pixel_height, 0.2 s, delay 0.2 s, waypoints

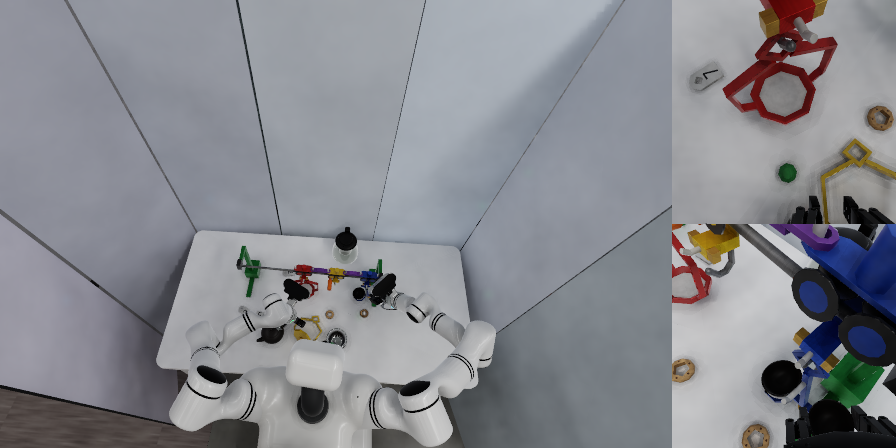R 194 1322 537, -26 83 49, 74 -15 65, 44. L -111 1347 436, 12 97 20, 85 0 -53, 22. Camera 1409, 2 84 54, 100 -3 0

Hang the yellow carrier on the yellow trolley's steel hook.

R377292075500499499456 L298321048500500500500
